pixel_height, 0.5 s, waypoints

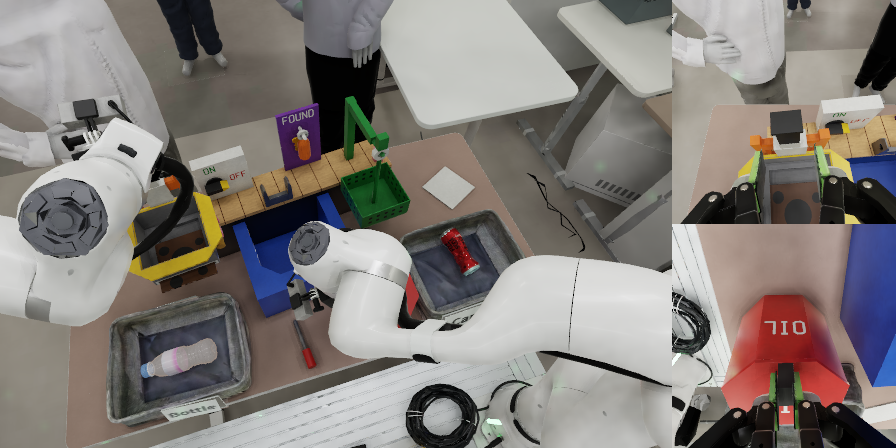R 61 837 303, 29 95 10, -34 0 94, 15. L -340 540 414, -29 68 68, 92 0 39, 45. Camera 988, 0 86 50, 100 0 0

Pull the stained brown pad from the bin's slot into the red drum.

R372288192487502538485 L165210410489507520494
